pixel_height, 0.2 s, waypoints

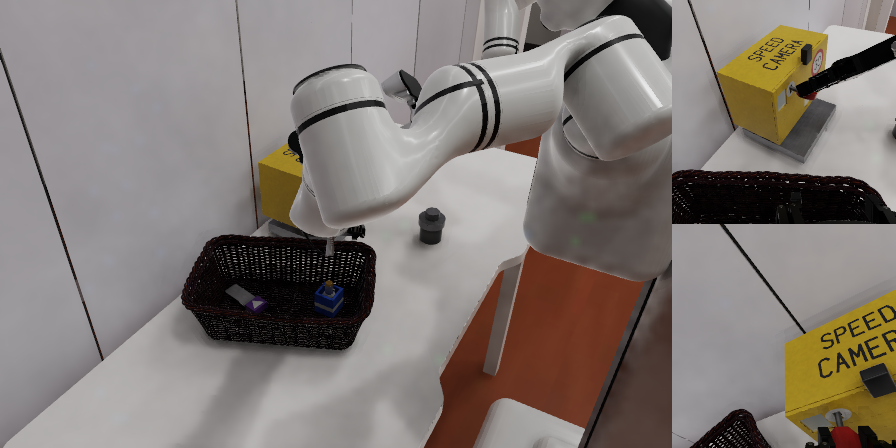R -5 573 948, -83 55 13, 45 52 72, 27. L -4 571 776, 1 70 71, 100 4 -6, 61. Camera 731, 0 58 81, 100 0 0

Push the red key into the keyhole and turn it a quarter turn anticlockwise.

R332178158516500489473 L334232160500500500501
